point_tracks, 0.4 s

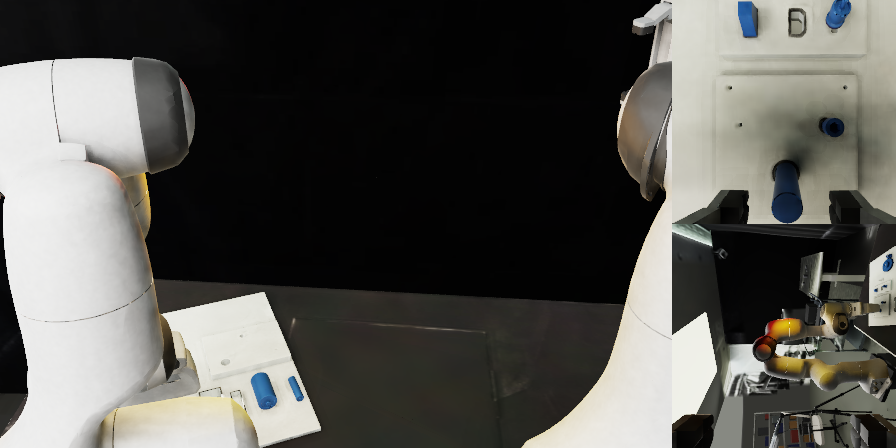R 370 -197 795, -92 29 -25, 10 82 57, 78. L -314 309 1038, 0 83 55, 94 -18 28, 45. Camera 880, 0 -84 -54
0: (713.1, 42.2, 0.826)
1: (644.2, 23.8, 0.767)
2: (630.8, 100.2, 0.823)
10: (126.8, 363.0, 0.972)
11: (160.6, 411.1, 1.047)
12: (119.0, 422.0, 1.029)

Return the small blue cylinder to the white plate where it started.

0: (713.1, 42.0, 0.826)
1: (644.1, 23.7, 0.767)
2: (630.8, 100.1, 0.823)
10: (127.6, 365.1, 0.979)
11: (161.0, 413.3, 1.054)
12: (119.5, 424.1, 1.035)
